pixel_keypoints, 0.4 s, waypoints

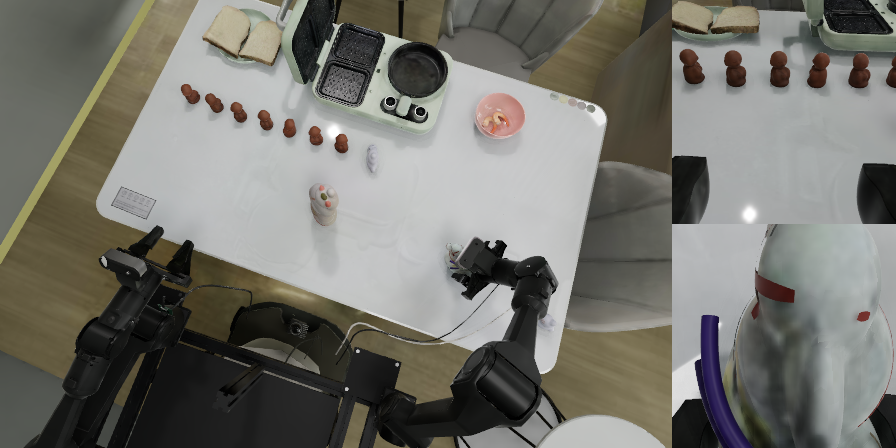R 323 103 899, -28 1 96, 59 -79 18, 57. L -339 33 753, 35 -80 49, 93 36 -8, 55. Camera 944, 0 -21 -98

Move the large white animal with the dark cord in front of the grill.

R666570486628569493635552484 L303600500355534500321513500
